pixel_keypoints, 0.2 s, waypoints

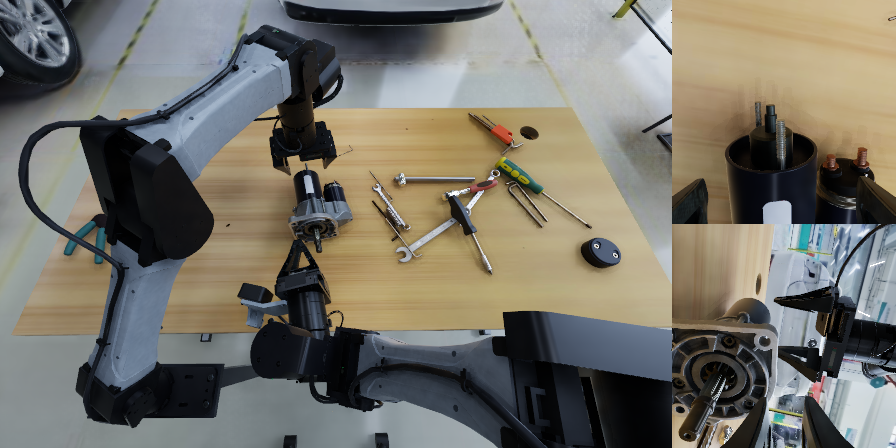R -63 45 463, -18 -81 56, -18 -53 -83, 19. L -64 -125 576, 1 39 92, 98 -19 7, 76. Camera 547, 1 -44 -90

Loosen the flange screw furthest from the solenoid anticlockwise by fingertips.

R474647498466549495460537504 L460345472492402478445414478
